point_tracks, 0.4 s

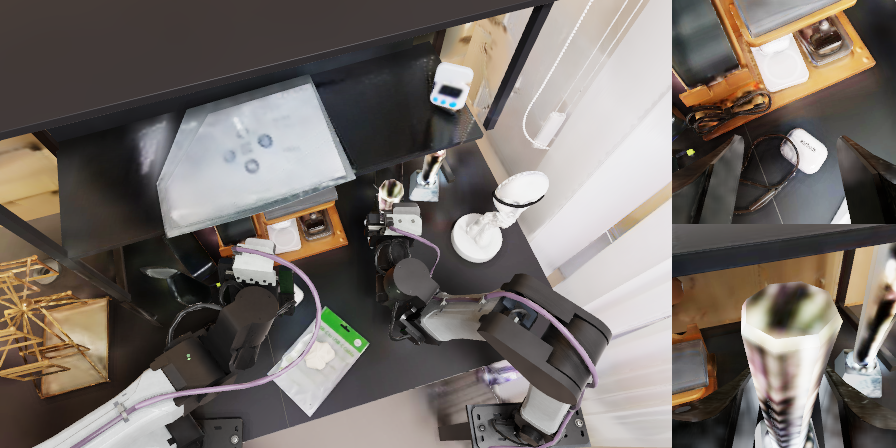R 98 -43 836, 1 -95 31, 100 1 0, 39. L -120 88 783, 11 -64 76, 99 11 -5, 65. Camera 907, -2 -44 -90
0: (390.2, 263.8, 0.798)
1: (372.5, 201.2, 0.836)
2: (403.9, 201.4, 0.836)
10: (250.3, 330.1, 0.692)
11: (291.4, 276.7, 0.781)
12: (243.9, 271.2, 0.785)

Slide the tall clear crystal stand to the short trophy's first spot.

0: (373.0, 241.8, 0.839)
1: (365.8, 183.6, 0.879)
2: (376.0, 183.4, 0.878)
10: (244.9, 329.0, 0.678)
11: (287.1, 272.0, 0.763)
12: (238.6, 266.9, 0.767)
